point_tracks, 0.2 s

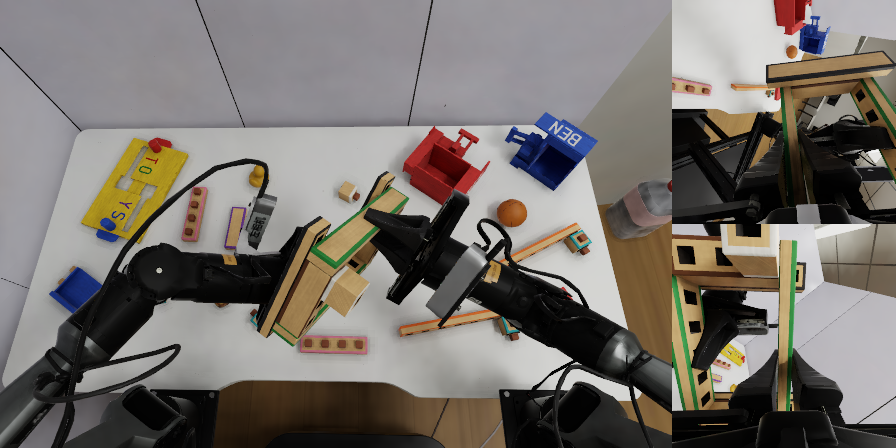R 43 1 512, -89 -46 1, 39 -76 -52, 15. L -6 79 575, 86 11 49, 39 -76 -52, 15. Camera 854, -4 -40 -92
0: (462.0, 270.8, 0.510)
1: (365.6, 235.7, 0.521)
2: (378.4, 213.0, 0.502)
10: (244.5, 279.4, 0.516)
11: (336.7, 274.0, 0.566)
12: (326.5, 292.3, 0.584)

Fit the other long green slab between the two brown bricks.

0: (457.3, 281.7, 0.523)
1: (363.6, 248.3, 0.535)
2: (369.4, 235.6, 0.525)
10: (239.8, 273.3, 0.505)
11: (333.7, 267.1, 0.554)
12: (328.8, 278.0, 0.565)
